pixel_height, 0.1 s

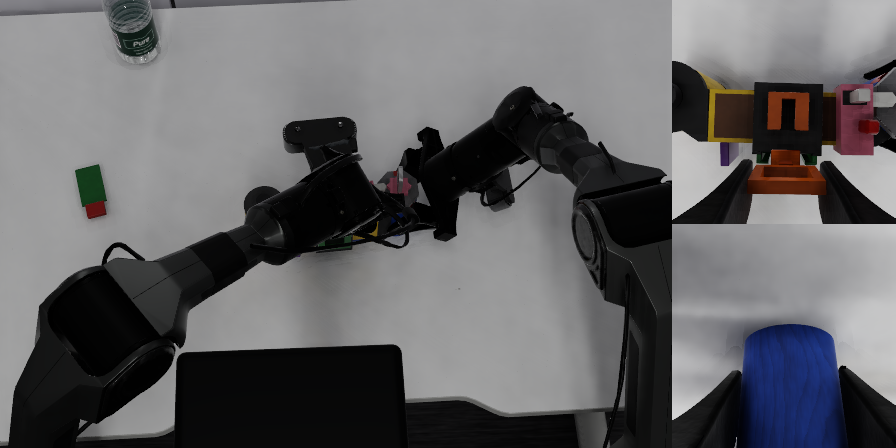R 78 1114 578, -61 79 -6, 10 0 -99, 49. L -2 1024 523, -5 93 38, 99 0 11, 33. Camera 1144, 0 89 45, 100 0 0

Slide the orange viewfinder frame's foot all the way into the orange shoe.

R399208030500500500488 L335211115500501500489
